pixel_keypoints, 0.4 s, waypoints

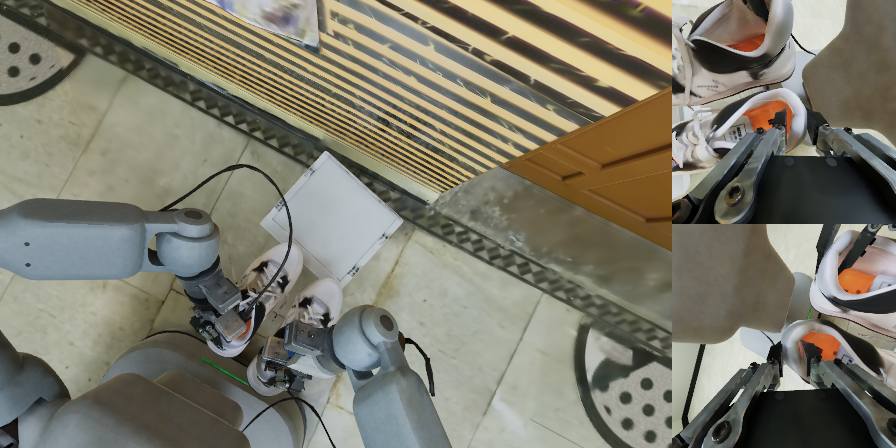R -130 298 890, -59 43 69, 9 -81 58, 23. L -221 234 911, 2 70 72, -71 52 -48, 23. Camera 1473, 0 -7 -100

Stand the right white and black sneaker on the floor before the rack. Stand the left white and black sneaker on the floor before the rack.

R463723591432749588433736573 L378647590385697587392689575
